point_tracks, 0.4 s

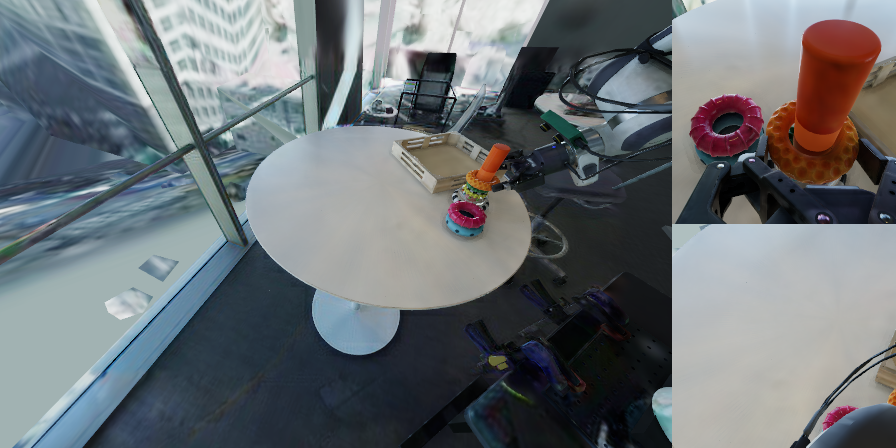R 435 -126 647, -82 29 49, 18 -69 70, 84. Camera 466, 2 -69 -72
0: (540.5, 162.5, 0.587)
1: (493.1, 191.0, 0.610)
2: (482.4, 170.6, 0.683)

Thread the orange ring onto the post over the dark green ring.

0: (539.1, 163.7, 0.590)
1: (489.3, 188.3, 0.628)
2: (483.1, 173.9, 0.677)
